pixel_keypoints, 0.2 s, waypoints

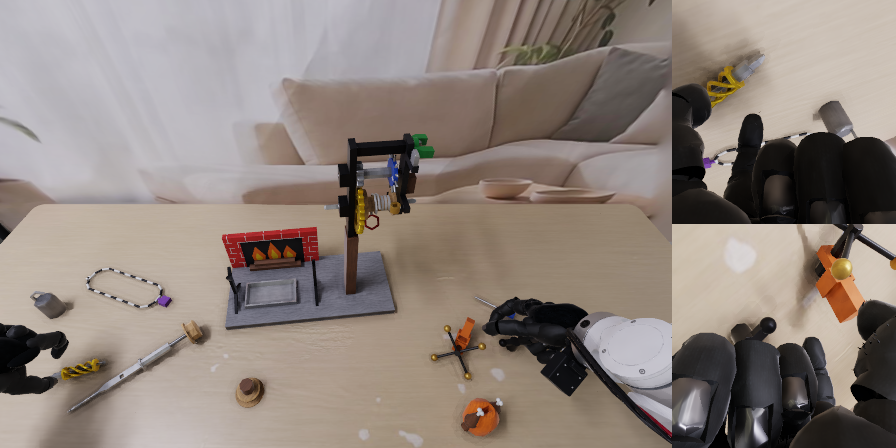R 274 182 602, -83 12 55, -56 -1 -83, 36, tips -17 -127 202, 3 -174 206, -4 -123 119, -5 -129 104, 21 -117 97. L -468 238 571, 30 59 75, -33 -67 66, 32, tips -19 136 204, 2 171 194, -4 127 108, 4 136 94, 15 128 80. Camera 622, -1 -70 -72

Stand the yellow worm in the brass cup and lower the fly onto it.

R739661500659651504653663496t500500500i500501500r500500500l500500500 L144678500223691503215740497
